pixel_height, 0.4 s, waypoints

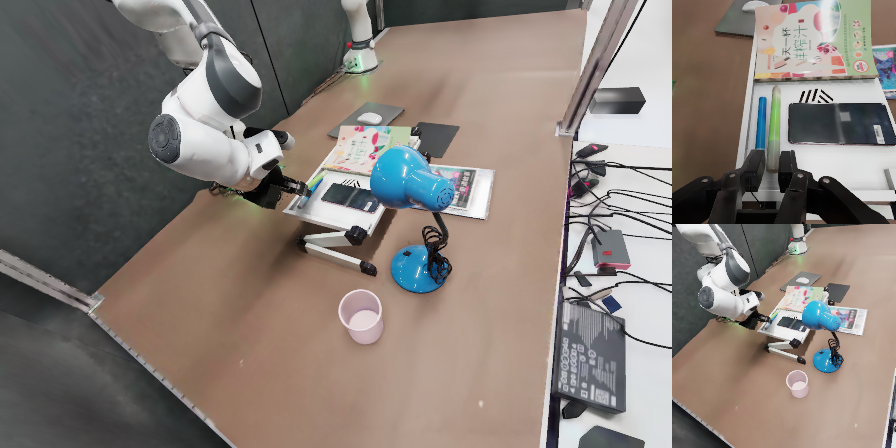R -193 455 549, 27 82 51, 88 1 -48, 15. Camera 642, -16 73 67, 98 21 0

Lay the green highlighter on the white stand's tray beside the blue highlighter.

R303196168500500498485
